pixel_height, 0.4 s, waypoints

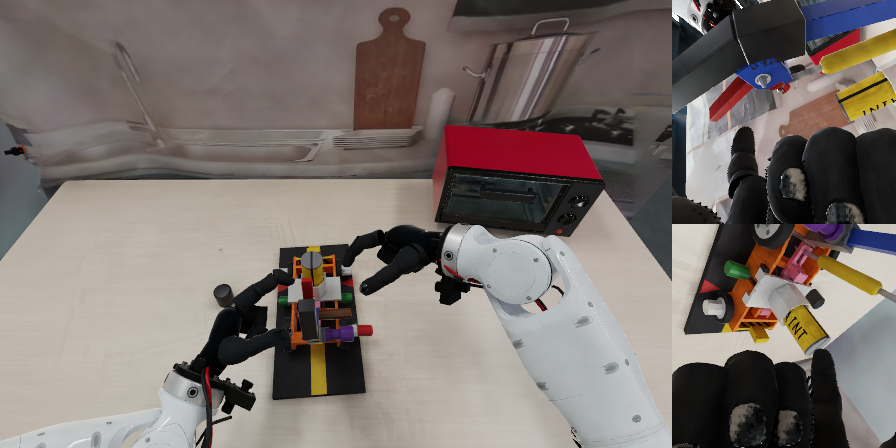R 37 494 338, -80 40 -44, 32 -34 -89, 58, tips -28 -115 198, -19 -198 197, -4 -127 90, 6 -125 86, 10 -127 69. L -73 462 259, 97 -25 3, -3 0 100, 62, tips -49 119 192, -40 194 188, -11 134 94, -1 132 79, 10 126 67. Camera 699, -1 73 68, 100 2 0

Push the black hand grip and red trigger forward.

R364279205500500500503t501499500m500500500l500500500 L314308245501500499502t500500500i500500500m500500500
